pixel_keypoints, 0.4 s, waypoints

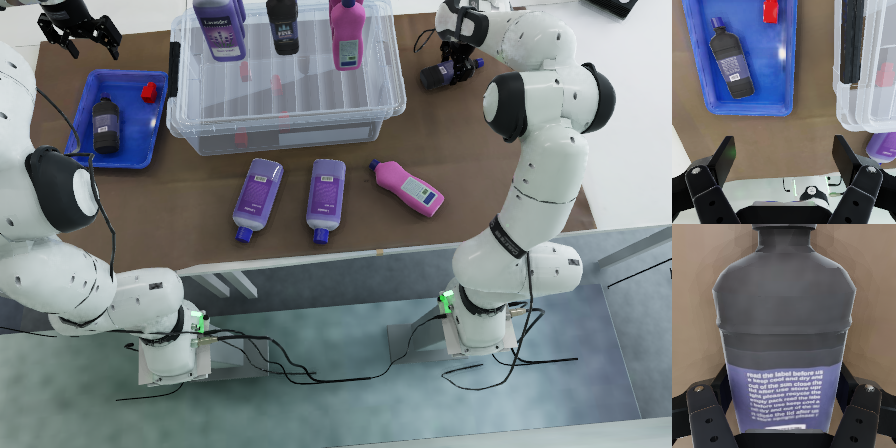R 346 -464 1335, -12 39 91, 33 88 -33, 72. L -541 -378 977, -2 40 92, 100 4 0, 87. Camera 1110, -1 -35 -94

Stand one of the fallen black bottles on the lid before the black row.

R627227489609264485615282495 L234185500289253500239250500
